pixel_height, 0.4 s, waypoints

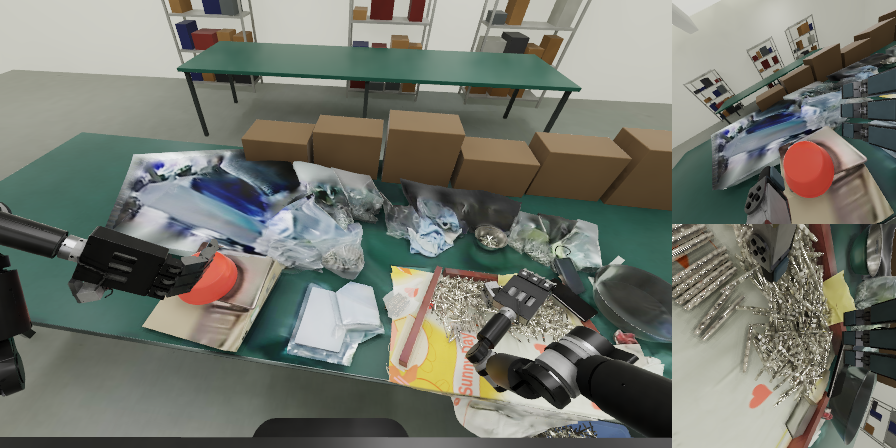R 582 861 522, 16 98 7, -99 16 -3, 114, tips -111 -41 144, -161 -173 131, -137 -196 130, -109 -214 123. L -412 528 435, -30 34 89, 95 2 32, 114, tips -112 41 144, -161 174 130, -136 197 129, -109 215 122. Base. Camera 911, 1 70 72, 100 -1 0

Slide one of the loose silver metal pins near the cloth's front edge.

R506303048t500500500i501501500m501501500r500500500 L156255383500501500500i501499500m501499500 B500500499
